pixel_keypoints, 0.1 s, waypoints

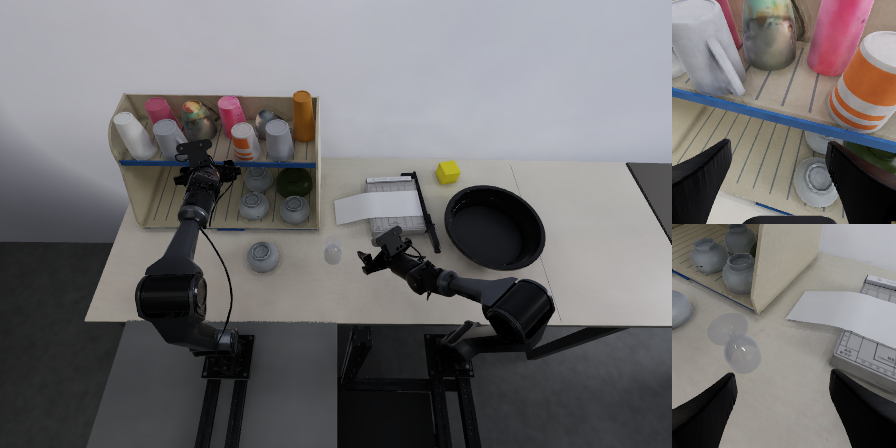R 107 69 998, -50 -25 83, 81 -47 35, 80. L -345 -150 940, -26 -34 90, 96 -19 20, 81. Camera 1017, 2 -52 -86

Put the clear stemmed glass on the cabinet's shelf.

R580550471538540480569517478 L392456509417438505383439517
